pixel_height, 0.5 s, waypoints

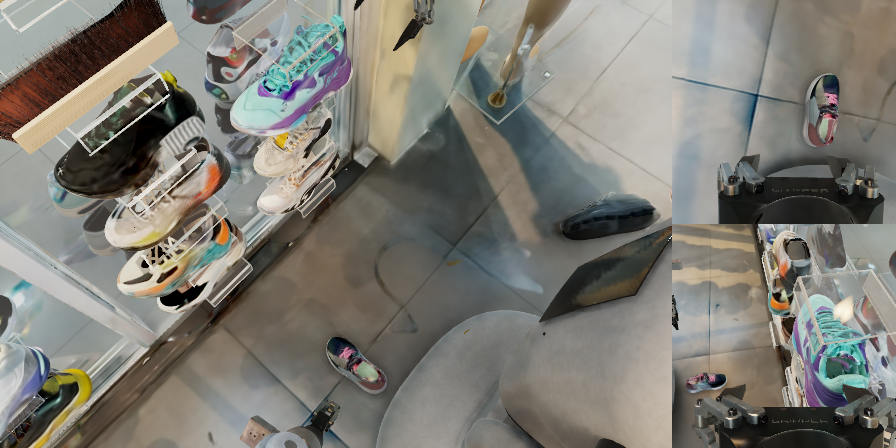R 63 636 645, -52 78 -35, -60 -5 80, 103. L -18 1088 59, 21 94 26, 46 -33 82, 75. Camera 1355, 0 91 42, 100 0 0

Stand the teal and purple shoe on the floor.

R343019709500501499500 L327424268500500500501
